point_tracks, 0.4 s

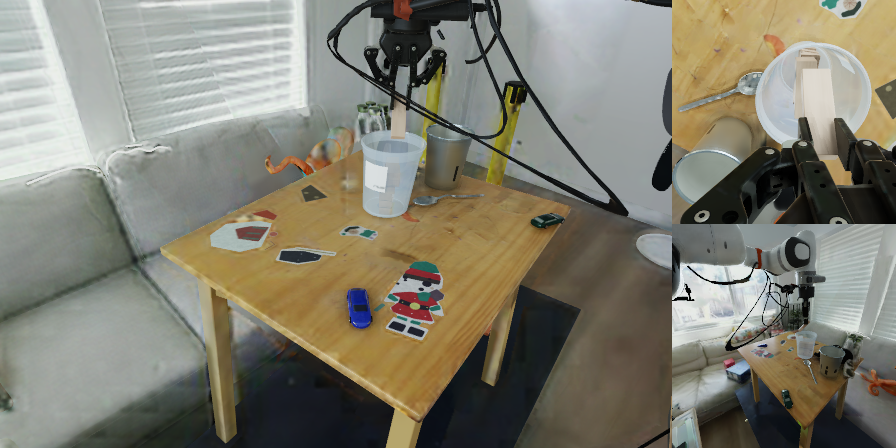R 111 -214 748, -1 83 55, -100 -5 5, 24. Camera 420, 0 -85 -52
0: (407.2, 25.4, 0.682)
1: (412.7, 101.1, 0.747)
2: (387.4, 100.3, 0.749)

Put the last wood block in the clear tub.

0: (403.4, 23.5, 0.692)
1: (403.0, 97.4, 0.761)
2: (391.6, 97.2, 0.762)
